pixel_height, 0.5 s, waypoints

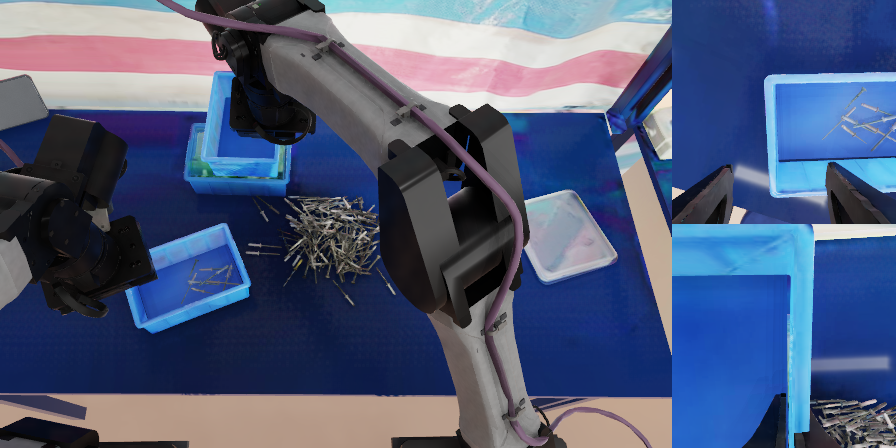R -46 584 420, 1 96 28, 100 0 -1, 2. L -220 582 204, -5 99 16, 91 -2 41, 47. Camera 690, 5 90 43, 100 -6 0

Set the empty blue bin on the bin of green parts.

R274132099501498499498 L117284099498500503499
